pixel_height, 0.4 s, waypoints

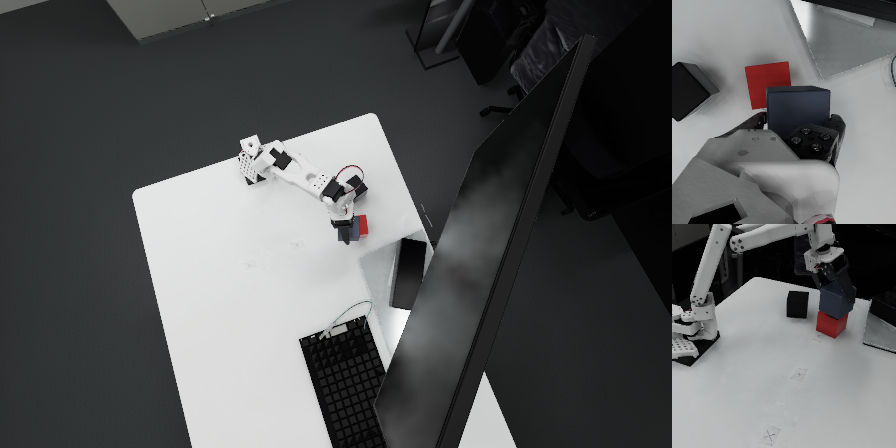R 26 768 168, 19 97 -13, -2 -13 -99, 56. Camera 871, 0 98 21, 100 0 0

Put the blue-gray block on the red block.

R354221101500495500459
